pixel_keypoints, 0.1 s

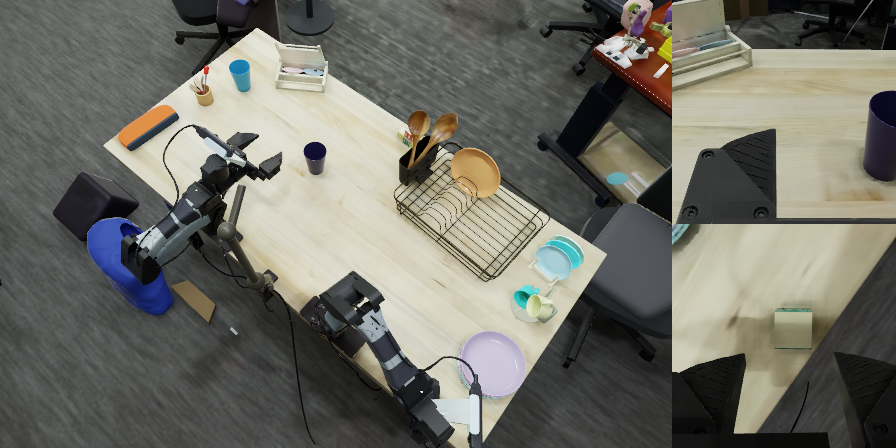R 253 485 1279, 41 42 81, -10 90 -42, 65. L -213 -243 1530, 64 -65 41, 76 58 -29, 93. Camera 1416, 0 -46 -89

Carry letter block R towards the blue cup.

R587775516600763512600809514 L403417500
